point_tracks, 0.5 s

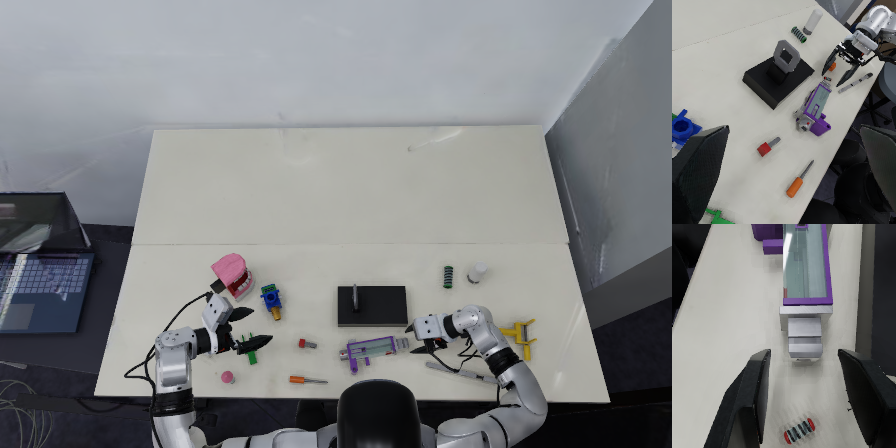R 177 273 1084, -70 44 57, -18 -87 45, 42. L -159 205 940, 83 -14 54, 54 46 -71, 82. Camera 1138, -1 -45 -89
0: (455.2, 324.8, 1.015)
1: (415.3, 354.1, 1.070)
2: (408.7, 328.0, 1.098)
10: (199.3, 341.4, 0.875)
11: (268.7, 341.2, 0.905)
12: (247.6, 310.4, 0.976)

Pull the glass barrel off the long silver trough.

0: (446.3, 328.0, 1.034)
1: (407.7, 356.3, 1.089)
2: (401.5, 330.7, 1.117)
10: (199.2, 341.4, 0.875)
11: (268.7, 341.3, 0.905)
12: (247.7, 310.4, 0.976)
